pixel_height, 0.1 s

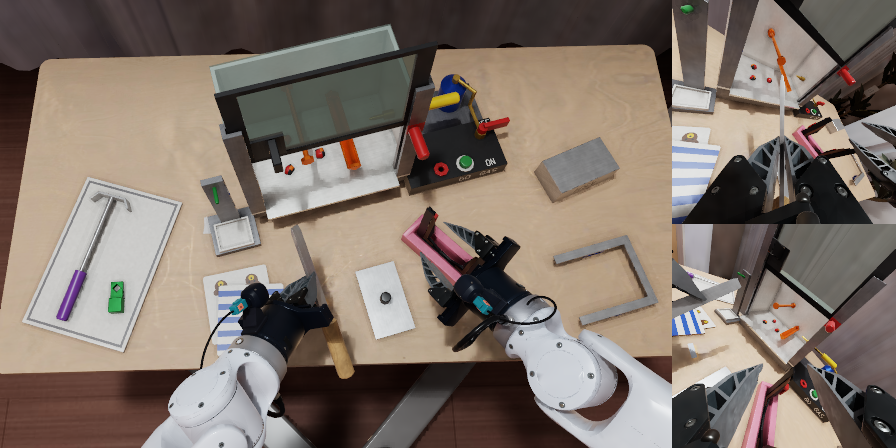R 142 803 246, -52 37 77, 57 -51 64, 53. L -34 839 199, 36 53 76, 83 -56 0, 5. Camera 990, 0 95 32, 100 0 0

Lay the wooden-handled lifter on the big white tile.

R469200219500497464507 L266289146488511510495
